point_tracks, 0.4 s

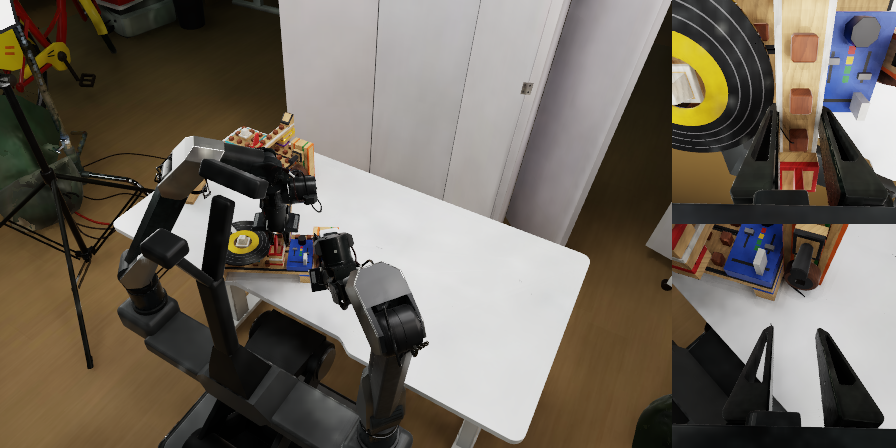R -15 108 1198, -18 -5 98, 97 -16 17, 31. L -139 41 1287, 1 65 76, 100 4 -5, 31. Camera 1042, 0 -72 -69
0: (338.9, 279.8, 1.080)
1: (318.4, 273.6, 1.194)
2: (340.2, 269.7, 1.202)
10: (274.1, 207.9, 1.195)
11: (289.6, 241.2, 1.286)
12: (268.8, 240.4, 1.288)

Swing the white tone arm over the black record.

0: (338.9, 279.7, 1.080)
1: (318.6, 273.5, 1.194)
2: (339.8, 269.7, 1.202)
10: (269.8, 196.2, 1.200)
11: (282.9, 235.7, 1.278)
12: (264.7, 232.6, 1.286)
